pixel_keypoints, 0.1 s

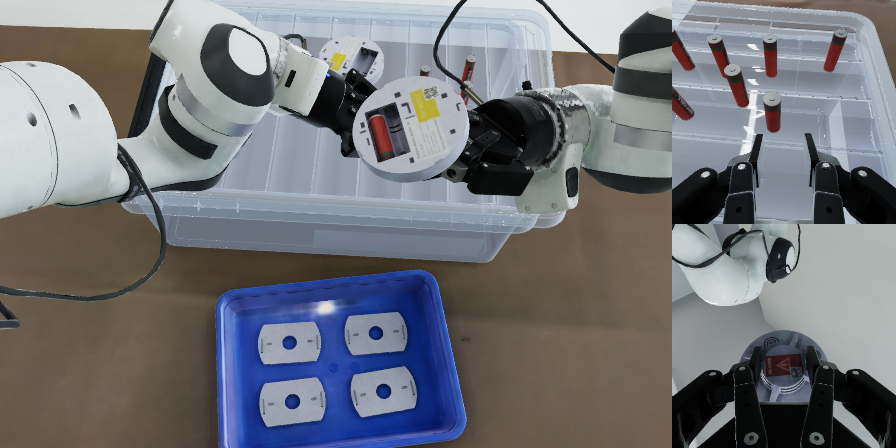R 69 -64 561, -77 19 -61, 56 64 -52, 45. L 84 -124 883, 81 30 51, 1 85 -52, 36. Camera 910, -1 -50 -87

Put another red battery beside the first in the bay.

R660371500569378482586404519 L487299493560372493558328490
